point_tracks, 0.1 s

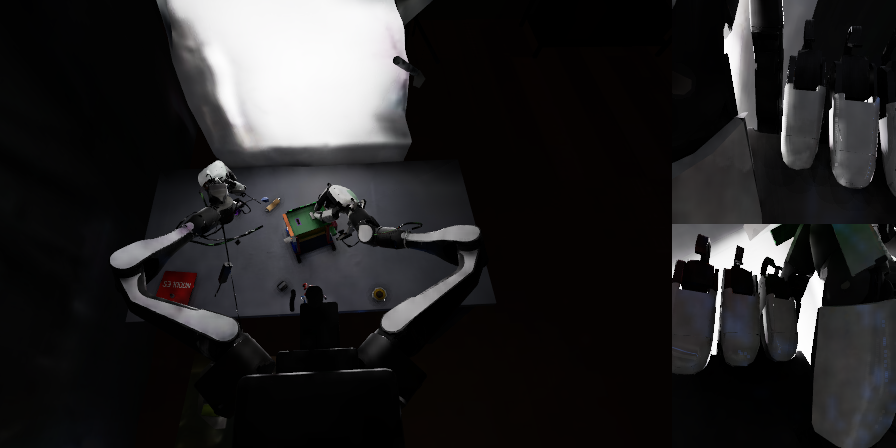R -65 -39 1220, -97 12 20, 1 88 -48, 0, tips 40 85 66, 40 60 72, 24 76 9, 40 74 -4, 55 73 -17. L -327 -133 1247, 61 -21 76, -63 -71 31, 24, tips 33 -96 72, 32 -46 74, 19 -71 12, 33 -72 -1, 47 -71 -13. Camera 1194, 1 -48 -88
0: (352.3, 207.3, 1.196)
1: (316.3, 209.5, 1.224)
2: (316.2, 214.8, 1.215)
3: (0.040, 0.085, 0.066)
4: (0.040, 0.060, 0.072)
5: (0.024, 0.076, 0.009)
6: (0.040, 0.074, -0.004)
7: (0.055, 0.073, -0.017)
10: (206.8, 189.4, 1.156)
11: (234.6, 179.8, 1.254)
12: (241.8, 188.7, 1.240)
13: (0.033, -0.096, 0.072)
14: (0.032, -0.046, 0.074)
15: (0.019, -0.071, 0.012)
16: (0.033, -0.072, -0.001)
17: (0.047, -0.071, -0.013)

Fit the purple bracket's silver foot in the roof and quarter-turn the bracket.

0: (353.0, 212.9, 1.206)
1: (317.9, 217.5, 1.239)
2: (318.0, 222.7, 1.229)
4: (0.040, 0.061, 0.072)
10: (203.8, 197.5, 1.166)
11: (228.7, 185.6, 1.268)
12: (238.3, 194.1, 1.252)
13: (0.033, -0.095, 0.072)
